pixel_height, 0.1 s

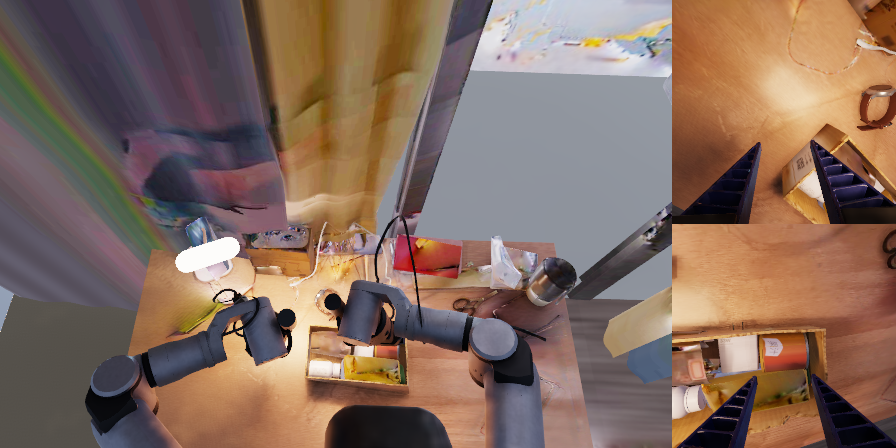R 119 1214 295, 24 97 9, 97 -23 -9, 54. L -154 1203 303, -7 97 22, 74 -10 67, 51. Camera 1328, 0 89 46, 100 0 0

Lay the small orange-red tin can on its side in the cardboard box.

R386344107499500500459 L274338125500500500499
